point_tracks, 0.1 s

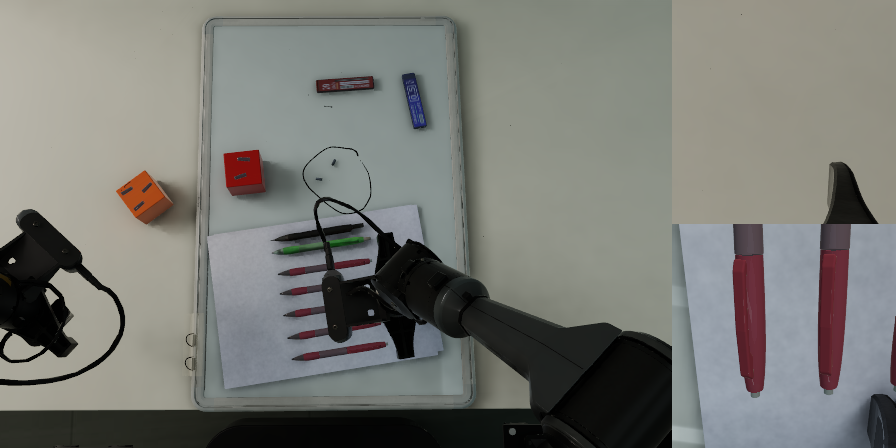R 73 105 828, -1 20 98, -15 -97 20, 5. L -352 101 732, 0 20 98, 75 64 -13, 40. Camera 865, 1 -20 -98
0: (398.5, 291.5, 0.711)
1: (390.2, 308.3, 0.826)
2: (387.2, 290.4, 0.831)
10: (-5.3, 298.5, 0.614)
11: (66.5, 322.6, 0.728)
12: (32.5, 290.1, 0.736)

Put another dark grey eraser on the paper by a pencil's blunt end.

0: (399.4, 290.3, 0.698)
1: (391.6, 311.7, 0.812)
2: (387.1, 285.4, 0.819)
10: (-5.3, 298.4, 0.614)
11: (66.2, 322.3, 0.728)
12: (32.5, 290.2, 0.736)
